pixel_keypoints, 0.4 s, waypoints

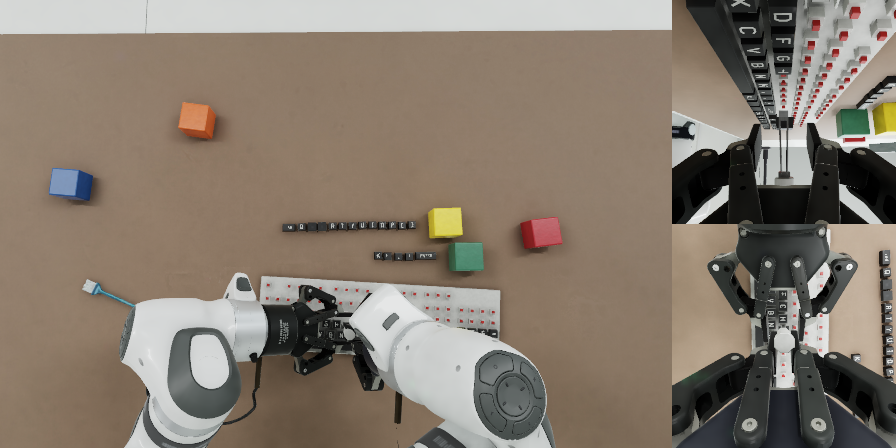R 27 167 705, -35 8 93, 6 -99 10, 15. L 18 174 774, 82 11 57, 6 -99 11, 41. Camera 867, 0 -11 -99

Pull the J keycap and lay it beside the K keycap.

R553683500517673501518654499 L447655501511645497510663503
